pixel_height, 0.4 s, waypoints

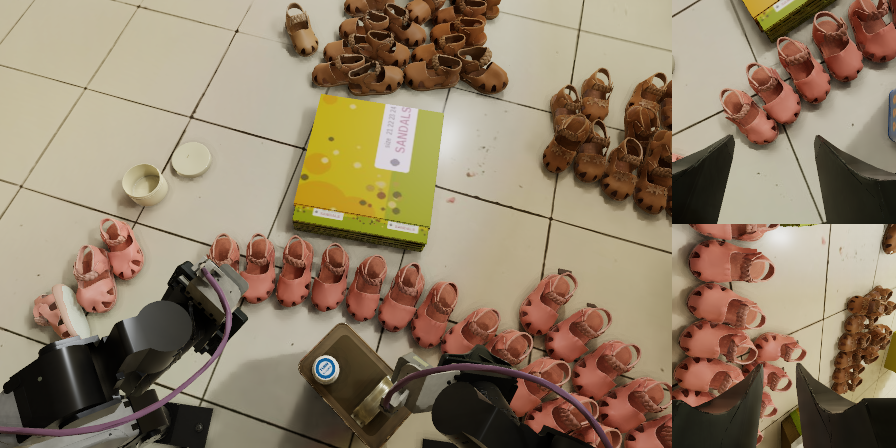R 200 681 75, -12 71 69, 25 -65 71, 24. L -172 671 163, 44 56 70, 73 24 -64, 60. Camera 965, 0 92 38, 100 0 0

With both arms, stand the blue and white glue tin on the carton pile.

R453371289531453493500 L258319315519514471501
